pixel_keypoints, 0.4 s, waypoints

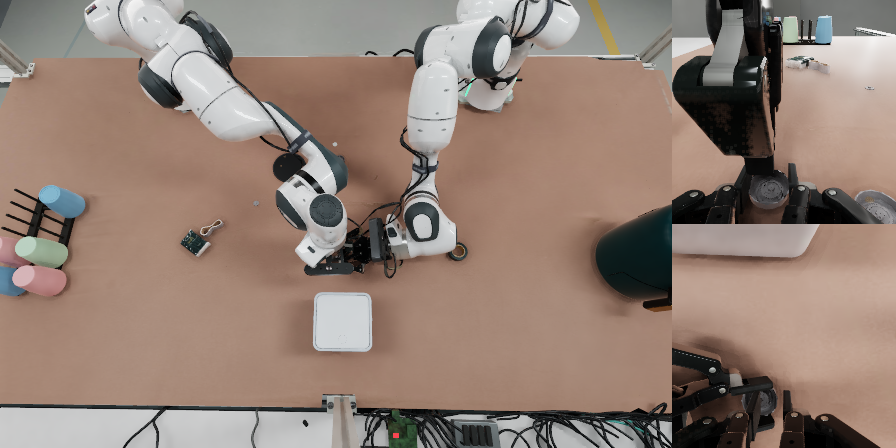R -18 91 1054, -1 34 94, -100 3 -2, 23. L -6 92 1078, -94 16 31, -5 -94 33, 35. Camera 1061, -1 -33 -94

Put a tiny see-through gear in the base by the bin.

R467485490480506491463507492 L536537500497540496498549506
